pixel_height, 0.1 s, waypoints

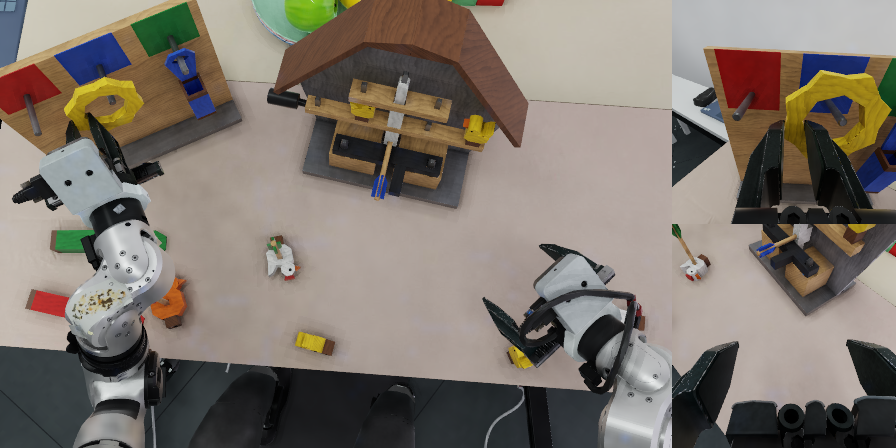R 196 677 106, -50 60 63, 74 -8 66, 82. L -256 607 250, -43 12 89, 90 -5 44, 15. Camera 820, 0 97 24, 100 0 0

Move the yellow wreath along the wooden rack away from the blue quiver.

L090137210497501500485
